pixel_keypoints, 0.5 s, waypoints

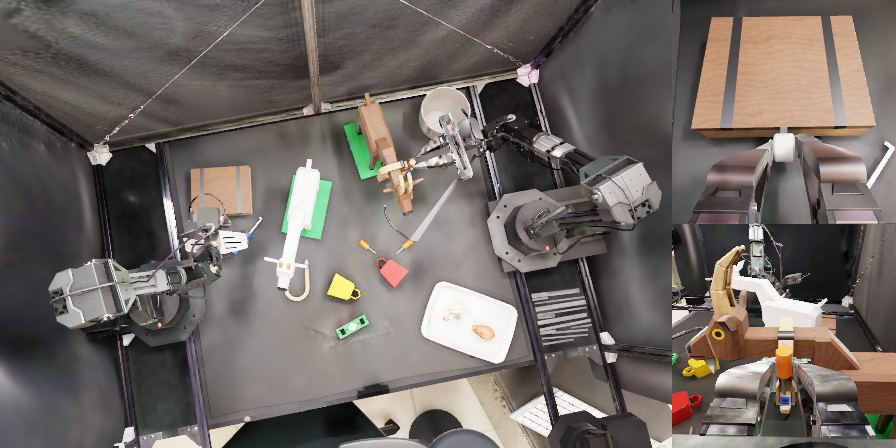R 180 -140 1171, -94 33 12, -31 -94 15, 13. L -294 -6 1329, -4 -52 85, 100 -5 2, 16. Camera 1346, 1 -15 -99

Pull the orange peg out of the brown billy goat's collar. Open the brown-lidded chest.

R635375493584410494582396492 L378534493390495493381496494
